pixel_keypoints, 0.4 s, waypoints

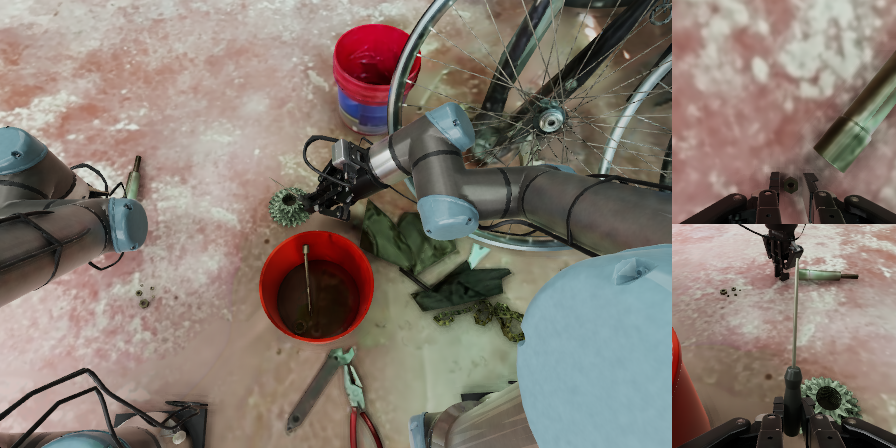R -47 -41 741, -72 33 61, -5 -90 43, 18. L -463 27 805, -1 42 91, 76 -58 28, 23. Camera 765, 2 -42 -91

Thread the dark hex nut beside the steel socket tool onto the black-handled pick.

R522432501477476506476463496 L252482501296510502274530500
